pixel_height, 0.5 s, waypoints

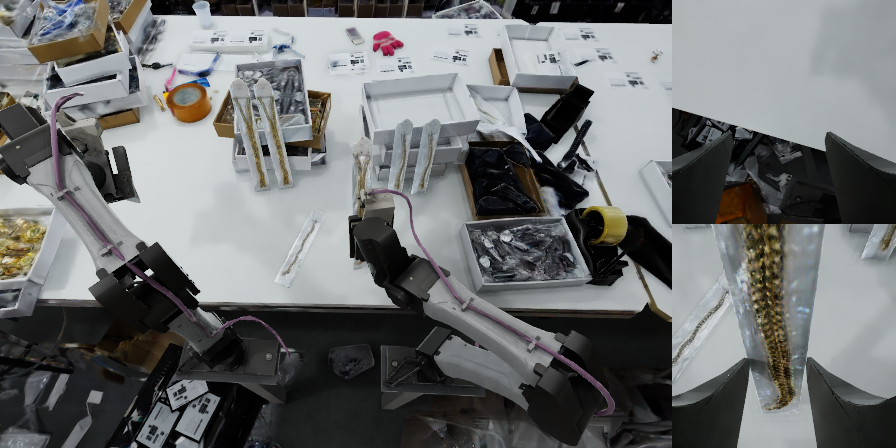R 58 717 402, -18 44 88, 98 5 18, 42. L -446 608 417, -14 86 49, 96 -1 29, 70. Camera 878, 0 86 51, 100 0 0

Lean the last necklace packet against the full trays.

R312176170535506504486 L117201270500500500500
